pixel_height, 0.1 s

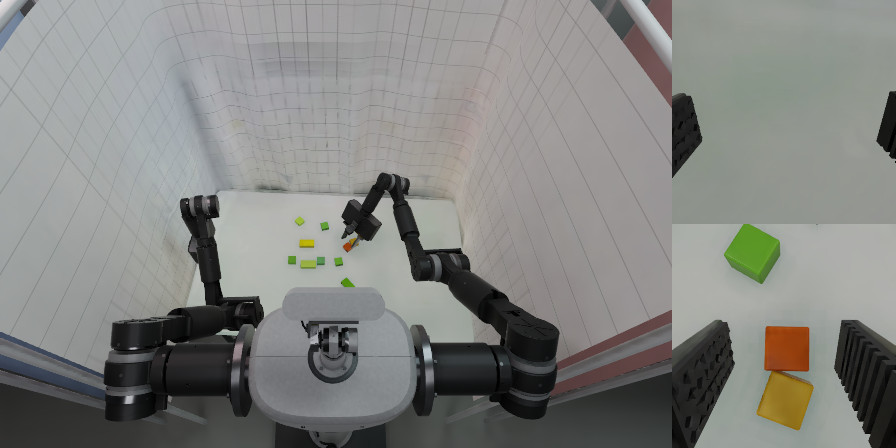R 72 1298 732, -37 87 -33, -66 0 75, 47. L -424 1247 644, 0 100 -2, 3 2 100, 80. Camera 1357, 1 85 53, 100 -2 0

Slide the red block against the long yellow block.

R349240056500500500506 L210254110
